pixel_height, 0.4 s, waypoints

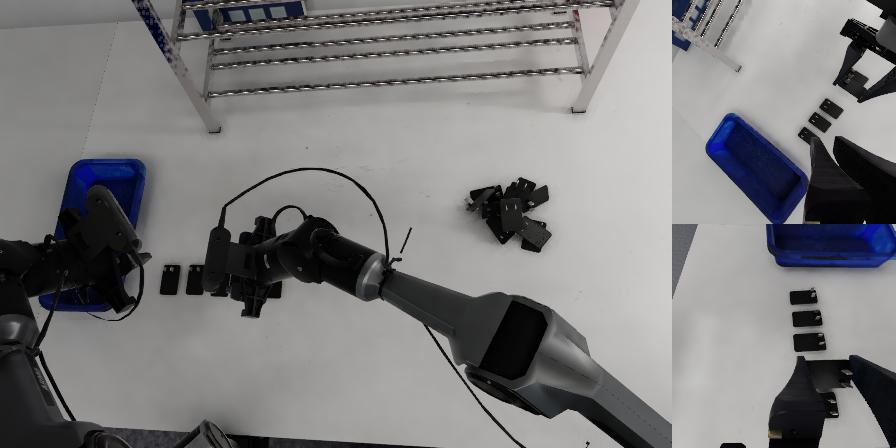R -260 764 255, -66 74 12, 10 -7 99, 50. L -364 648 252, 21 88 43, 54 26 -80, 18. Camera 823, -13 91 39, 99 14 0

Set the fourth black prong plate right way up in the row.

R239277036500501500495 L137253174500500500501
